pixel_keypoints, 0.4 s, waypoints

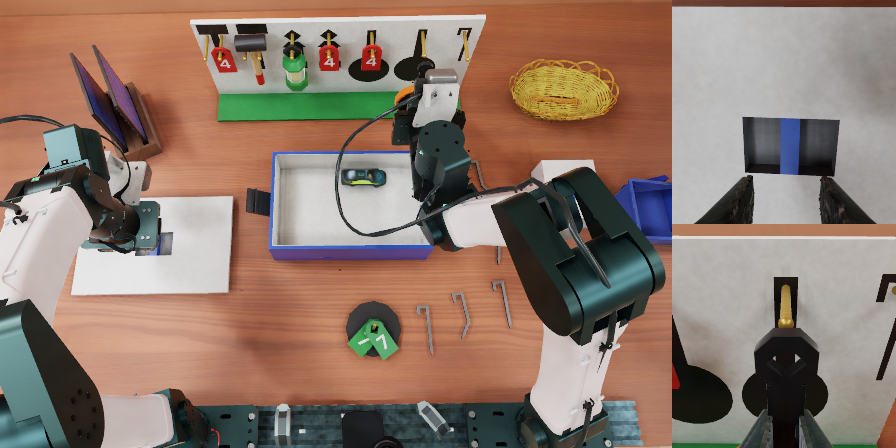R 134 -215 773, -1 -90 43, 100 -2 -1, 13. L -299 16 764, -3 18 98, 100 -2 3, 33. Camera 795, -1 -32 -95

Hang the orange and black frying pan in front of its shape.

R592381501579285498592284498 L275494500324515500292516500
